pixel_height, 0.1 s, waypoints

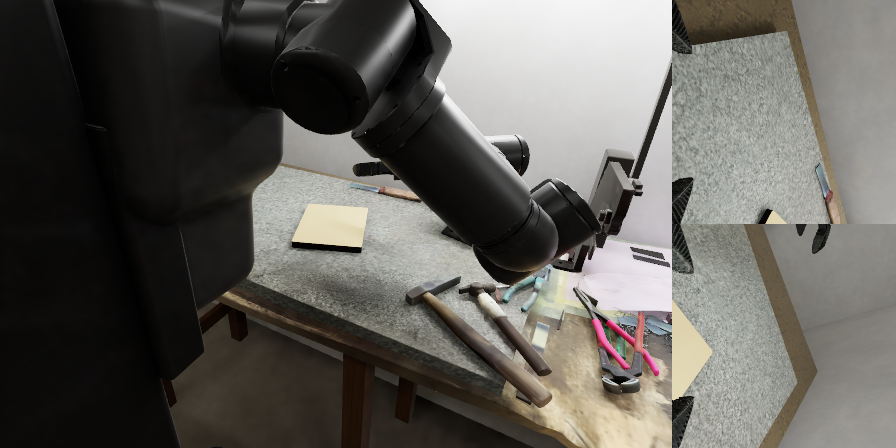R 60 372 916, -73 32 61, 68 26 68, 95. L -388 365 1047, 64 58 51, 61 1 -79, 95. Camera 537, 0 49 87, 100 -1 0

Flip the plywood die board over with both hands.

R373203089475514502500
